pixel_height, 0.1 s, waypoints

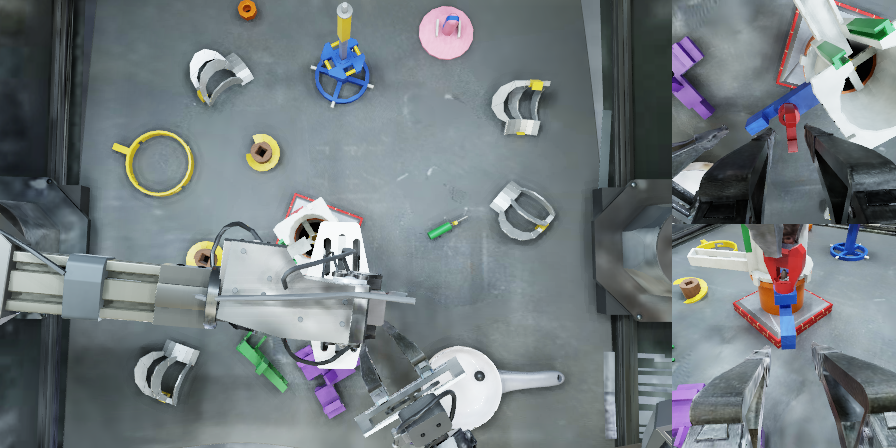R 50 643 -108, -50 27 82, 86 1 52, 30. L 7 585 -42, -4 100 2, 3 -1 100, 21. Camera 721, 0 100 6, 100 0 0

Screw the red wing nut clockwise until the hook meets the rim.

R401341084478487497499 L344287154501440496507
